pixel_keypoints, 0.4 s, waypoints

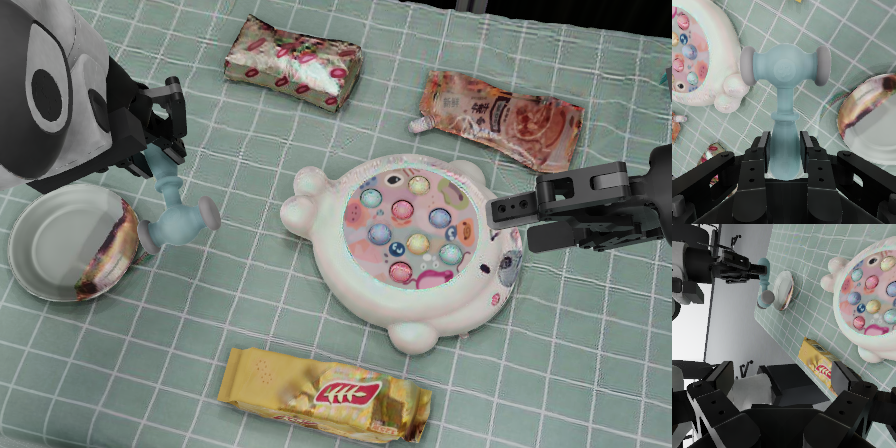R 140 3 654, -85 19 48, 52 22 83, 85. L -169 -64 789, 28 32 90, -91 38 15, 26. Camera 842, 0 -43 -90

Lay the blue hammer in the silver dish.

R854447499671468502716515500 L199305511251410506271399514
